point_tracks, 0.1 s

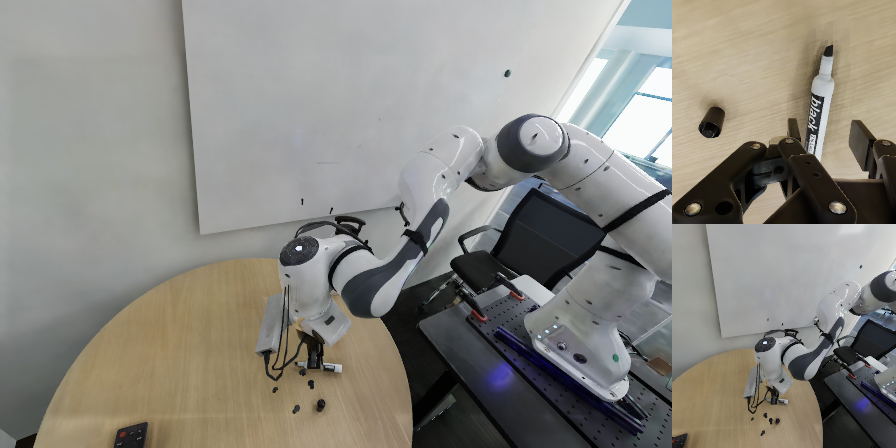R -42 327 653, 6 82 56, -1 -56 83, 42. Camera 671, 21 -81 -54
0: (313.7, 328.5, 0.585)
1: (318.3, 371.4, 0.627)
2: (319.3, 346.4, 0.679)

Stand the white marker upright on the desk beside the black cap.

0: (308.7, 335.7, 0.600)
1: (312.8, 377.8, 0.640)
2: (314.7, 353.1, 0.692)
